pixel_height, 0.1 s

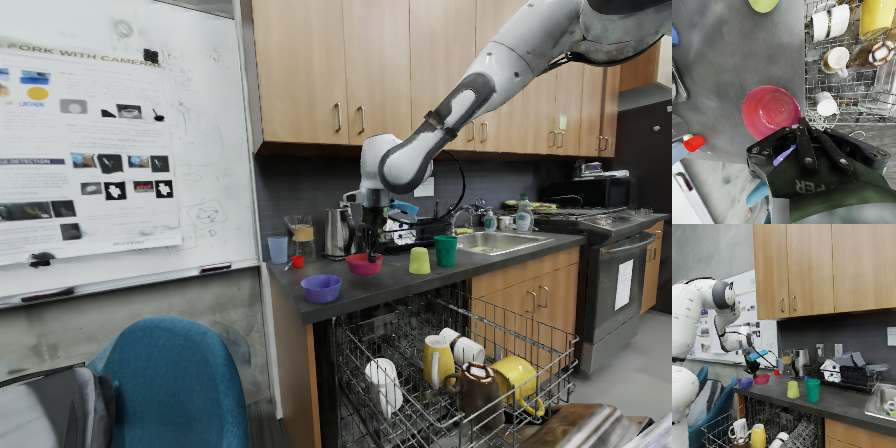R 97 187 683, -6 98 18, 30 19 -93, 3. Camera 292, -1 11 99, 100 6 0

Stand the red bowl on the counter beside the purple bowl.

R373269071504501501497
